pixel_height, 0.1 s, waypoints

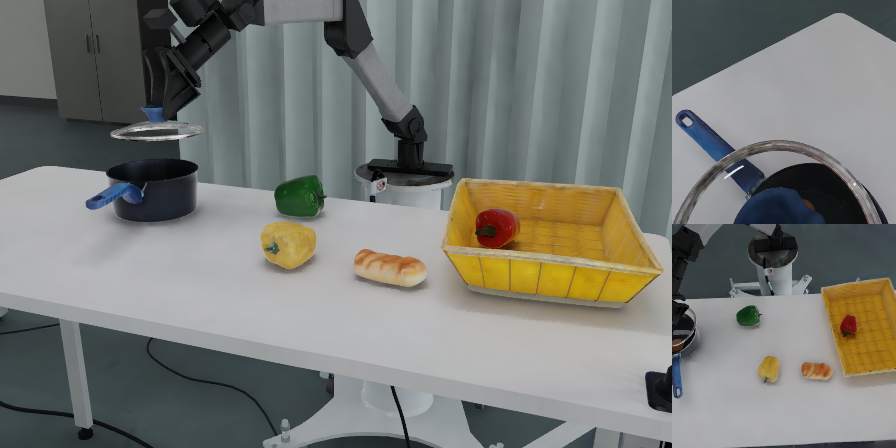R -325 244 1288, -66 58 -48, -55 6 83, 57. Camera 441, 0 34 94, 100 0 0

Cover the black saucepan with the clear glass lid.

R159114192499503496459
